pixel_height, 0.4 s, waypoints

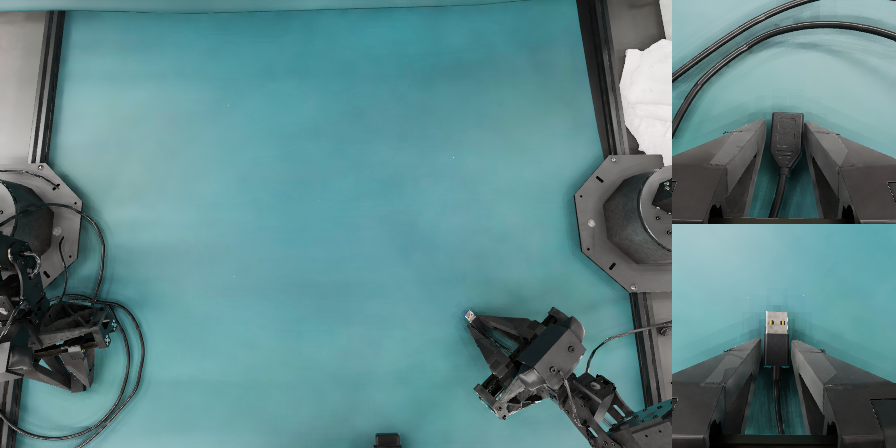R 207 658 -17, -52 65 56, 73 0 68, 13. L -360 661 -87, 14 64 -75, -98 -1 -19, 16. Camera 676, 0 98 20, 100 0 0

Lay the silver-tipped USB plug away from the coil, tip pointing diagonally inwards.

R480328015500499500487 L076380015500499500484
